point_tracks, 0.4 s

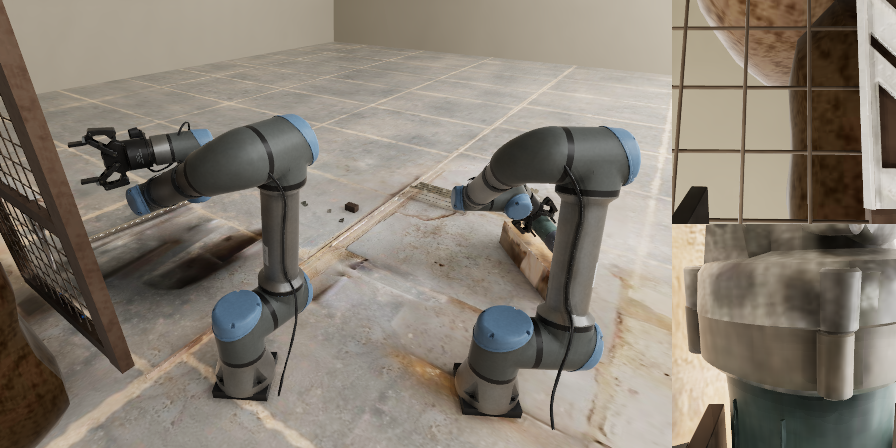R 713 13 1422, 67 57 48, 73 -60 -31, 71. L -614 -140 970, -88 24 -40, 1 86 51, 87. Camera 900, 0 -86 -51
0: (527.9, 207.2, 1.365)
1: (531.8, 235.7, 1.436)
2: (555.5, 219.8, 1.407)
10: (129.5, 155.2, 1.018)
11: (81.3, 185.0, 0.997)
12: (66.3, 142.4, 0.943)

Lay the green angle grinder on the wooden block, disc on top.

0: (527.7, 208.8, 1.371)
1: (537.8, 233.4, 1.434)
2: (550.8, 224.3, 1.418)
10: (129.5, 155.3, 1.018)
11: (81.3, 185.1, 0.997)
12: (66.3, 142.3, 0.943)
